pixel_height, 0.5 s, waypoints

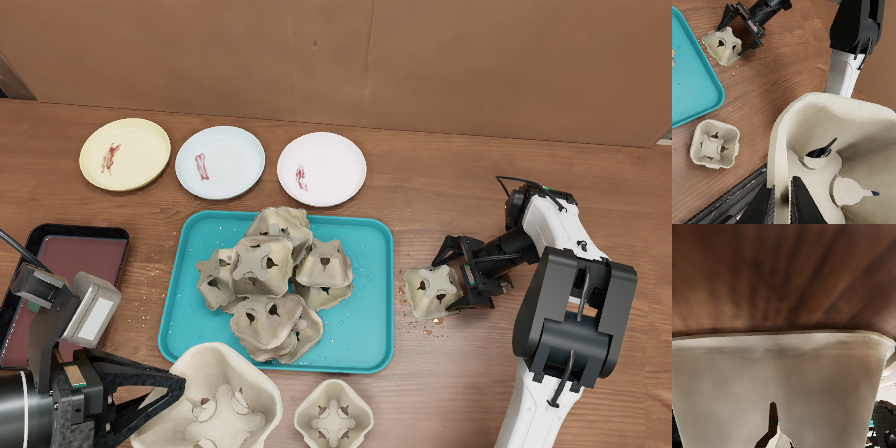R 213 818 317, -62 77 -14, 18 -3 -98, 86. L -130 418 70, 79 55 27, 60 -61 -51, 8. Camera 847, 2 88 47, 100 -2 0

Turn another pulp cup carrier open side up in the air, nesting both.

R443279044505499500494 L169387429499500500492
